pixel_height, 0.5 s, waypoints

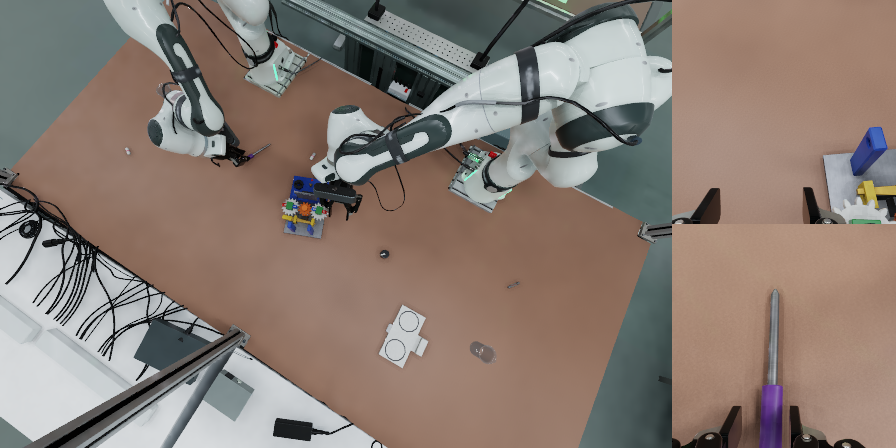R -382 940 471, 37 89 26, 60 -2 -80, 36. L 6 824 191, -5 81 -58, -97 10 23, 58. Camera 971, 0 98 19, 100 1 0

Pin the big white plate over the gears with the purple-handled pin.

R246158016501500501499 L373252152516510498499
